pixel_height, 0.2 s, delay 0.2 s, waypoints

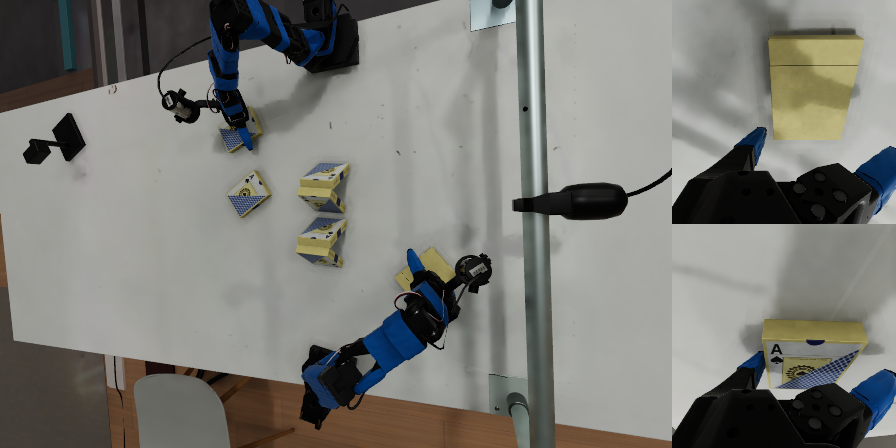R -472 635 169, -46 86 -20, 44 2 -90, 84. L -38 607 -141, 11 99 10, -67 0 74, 84. Camera 645, -36 93 -7, 93 36 0

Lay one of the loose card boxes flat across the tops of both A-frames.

R242123004499500502496 L442282041501501499501
